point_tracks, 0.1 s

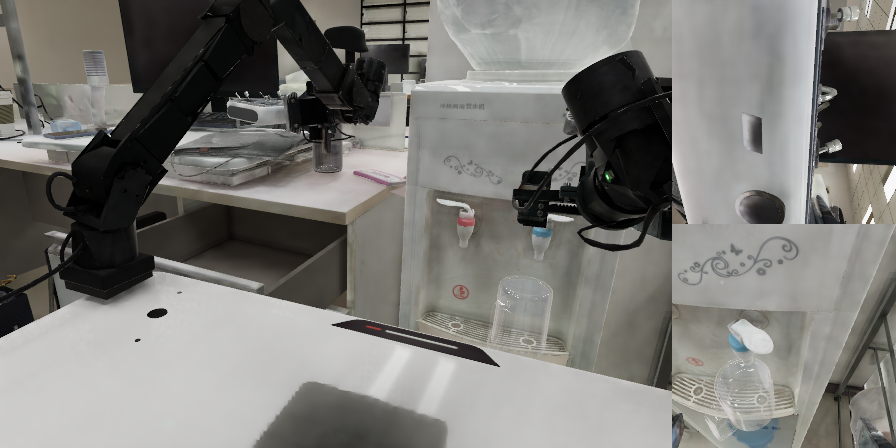R 282 -7 504, 29 18 94, 95 10 -31, 87. L -77 -237 965, -72 -11 69, -6 -97 -22, 42. Camera 230, 0 -94 -33
0: (622.6, 190.3, 0.391)
1: (537.0, 212.9, 0.521)
2: (644.9, 222.1, 0.488)
10: (340.7, 109.3, 0.882)
11: (298.9, 97.7, 0.958)
12: (301.1, 127.4, 0.971)

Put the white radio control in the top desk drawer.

10: (339.3, 109.2, 0.868)
11: (298.1, 108.4, 0.949)
12: (298.9, 118.2, 0.953)
